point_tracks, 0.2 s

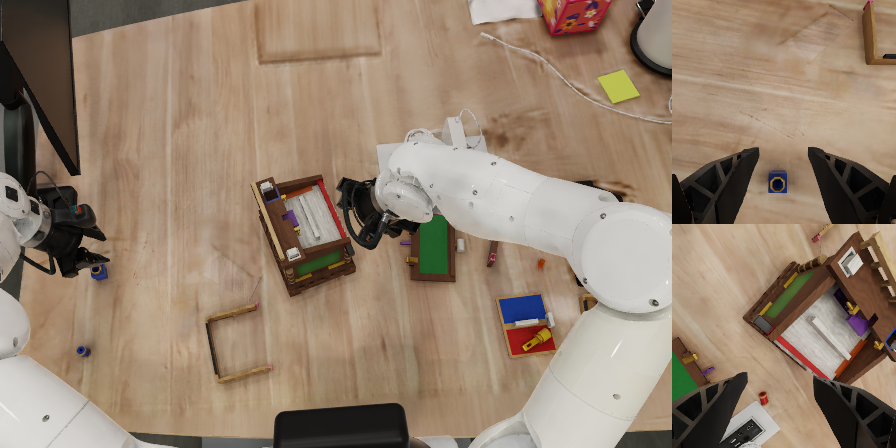R 47 -15 1054, -27 21 94, -85 -51 -13, 54. L -435 47 1114, 34 29 89, 28 88 -39, 40. Camera 1169, -1 -40 -91
0: (386.9, 198.1, 0.941)
1: (380.8, 226.1, 1.058)
2: (345.0, 204.6, 1.049)
10: (50.1, 231.3, 1.007)
11: (102.1, 264.1, 1.102)
12: (98.1, 234.7, 1.126)

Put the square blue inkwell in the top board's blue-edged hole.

0: (430.0, 190.3, 0.953)
1: (410.3, 227.1, 1.062)
2: (383.0, 195.5, 1.059)
10: (39.1, 236.7, 1.024)
11: (84.4, 271.7, 1.122)
12: (80.7, 242.0, 1.146)
